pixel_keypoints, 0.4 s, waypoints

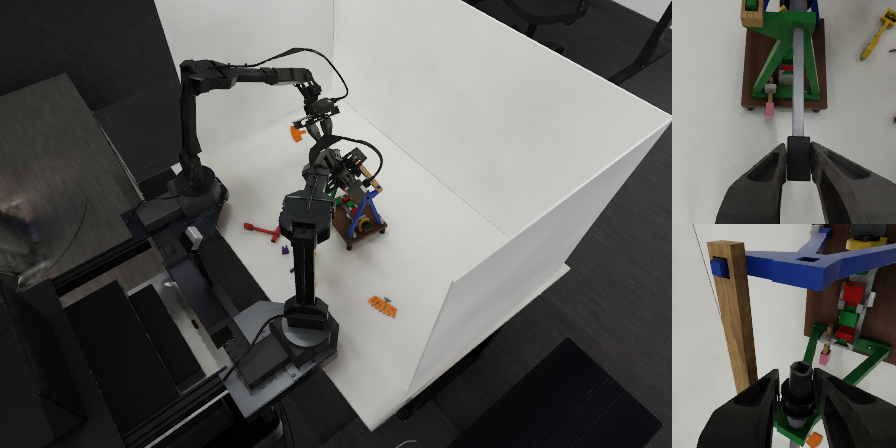R 49 -135 1344, 37 15 92, -72 67 19, 23. L -35 -254 1428, 32 90 31, -86 41 -30, 15. Camera 1231, 0 -58 -81

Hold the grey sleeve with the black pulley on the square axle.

R500415496522423496509440497 L476324500486381502492377498
